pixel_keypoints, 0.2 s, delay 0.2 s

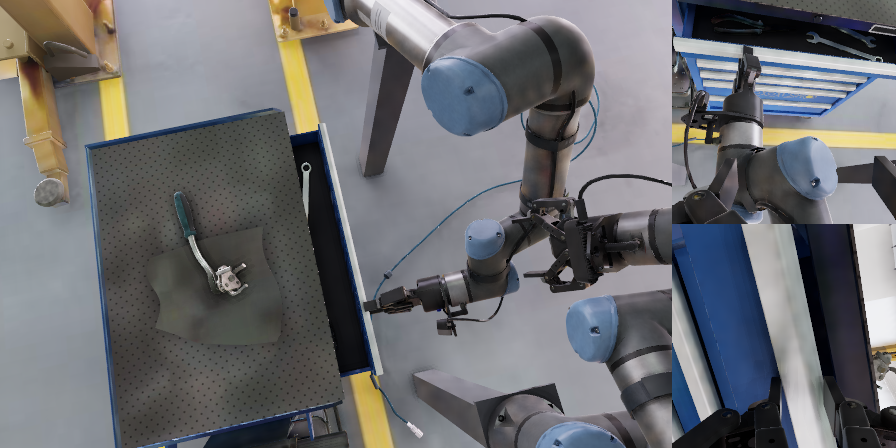R 77 189 1039, -96 25 14, -23 -38 -89, 31. L 315 41 788, -55 12 83, -21 -98 -1, 88. Camera 995, 0 -23 -97

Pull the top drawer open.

R599603501549624498545618504 L753526500
